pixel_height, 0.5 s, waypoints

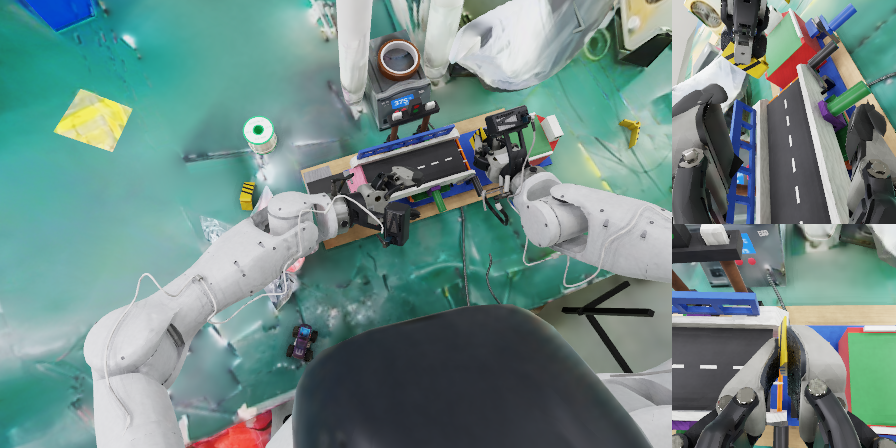R 285 872 371, -33 52 79, 94 8 34, 4. L 150 850 250, 93 22 29, 6 70 -72, 70. Camera 1044, 0 98 22, 100 0 0

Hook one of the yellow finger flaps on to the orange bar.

R474144156500502502496 L416194194500500500501
